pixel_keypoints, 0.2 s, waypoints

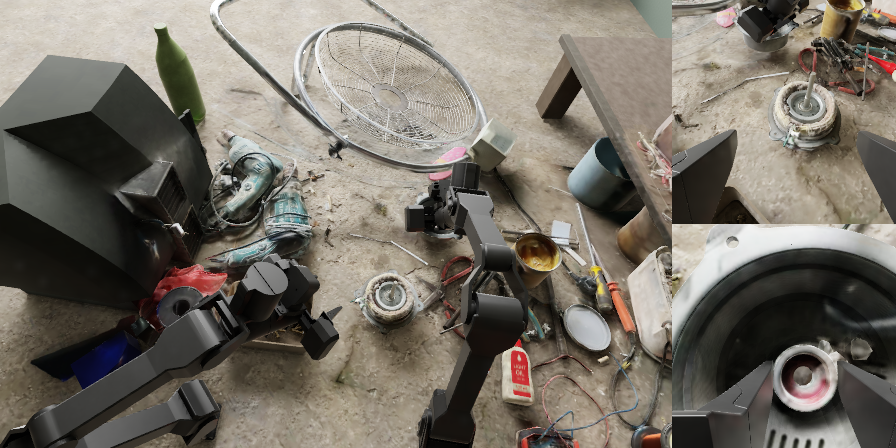R 251 -7 1003, -5 8 100, 100 -2 5, 32. L -22 126 718, 66 -11 74, 60 67 -44, 71. Camera 898, 3 -54 -84

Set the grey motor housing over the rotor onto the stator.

R616489500595496501604496499 L434604439506611438477560449
